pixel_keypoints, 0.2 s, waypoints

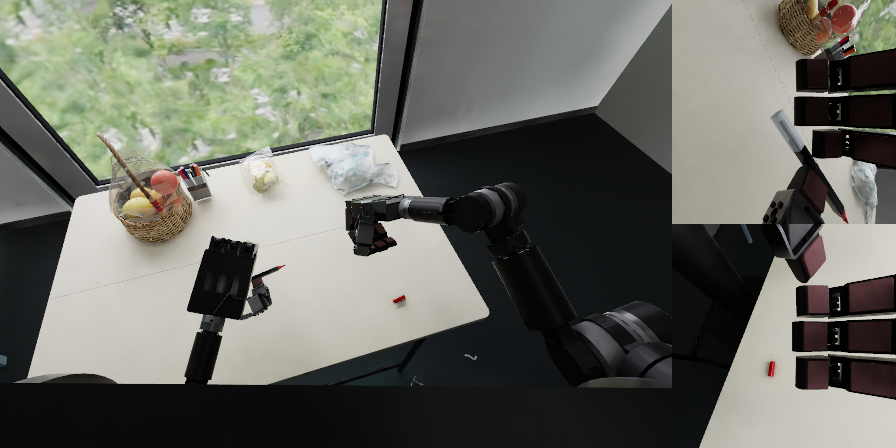R 61 73 791, -88 45 15, 22 12 97, 7, tips -21 94 158, -33 99 130, -37 116 104, -36 136 81. L -211 122 812, 76 -19 63, 55 70 -45, 7, tips -18 -100 154, -23 -117 136, -38 -122 102, -39 -140 76. Base. Camera 863, -1 -59 -81

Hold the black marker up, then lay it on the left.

R561509505517542504518542495t500500500i500500500m500500500r500500500 L382574496433563487430553482t500500500i501499501m500499501r500500500 B500500500
